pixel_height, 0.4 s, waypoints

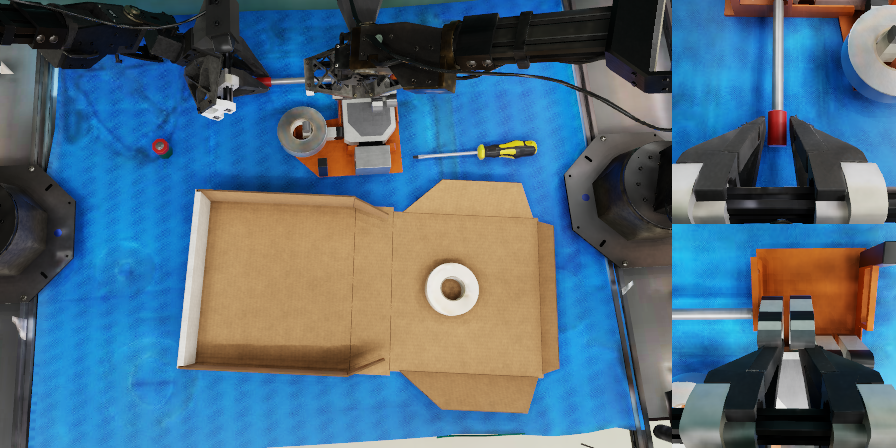R 32 719 363, -1 95 31, 100 -1 6, 9. L -117 741 381, 71 70 4, 7 -1 -100, 13. Camera 771, 0 98 21, 100 0 0

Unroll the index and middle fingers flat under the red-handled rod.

R355073052500501501501 L259080029500500500487
